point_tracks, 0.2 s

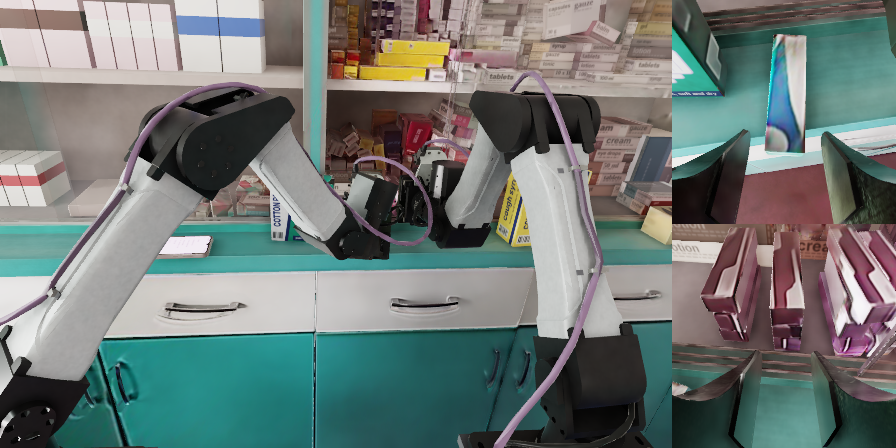R 162 -41 905, -19 -35 92, 98 -5 18, 40. L 47 40 809, 6 -10 99, 100 6 -6, 58. Camera 406, 3 -90 -44
0: (429.0, 224.5, 0.795)
1: (395.1, 206.2, 0.900)
2: (420.2, 205.2, 0.911)
10: (359.0, 254.7, 0.690)
11: (378.7, 245.3, 0.807)
12: (340.1, 242.8, 0.811)

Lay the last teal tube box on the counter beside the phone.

0: (447.8, 206.9, 0.744)
1: (409.5, 189.6, 0.848)
2: (436.0, 188.6, 0.859)
10: (357.8, 255.1, 0.701)
11: (378.4, 247.0, 0.817)
12: (340.5, 243.4, 0.823)
